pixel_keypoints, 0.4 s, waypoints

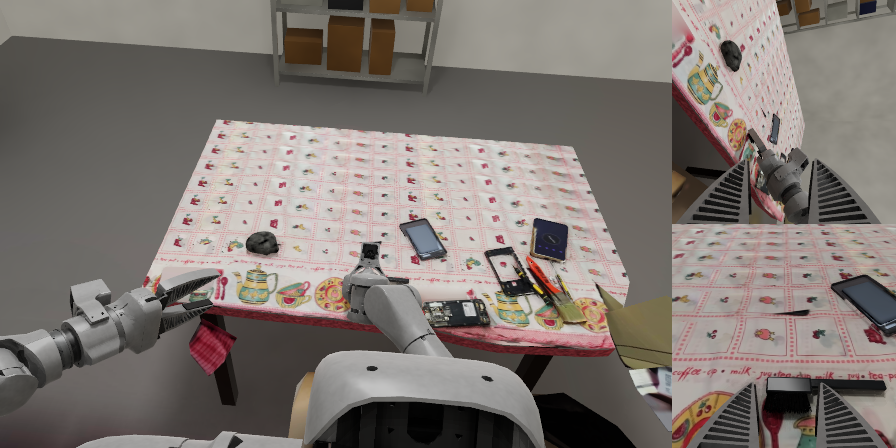R 72 135 1251, 4 2 100, 99 9 -5, 61. L -227 116 908, 63 -23 74, 30 -81 -50, 60. Camera 988, 4 -71 -70

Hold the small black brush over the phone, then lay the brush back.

R530590500519581500541584501 L312635500376570498369625501
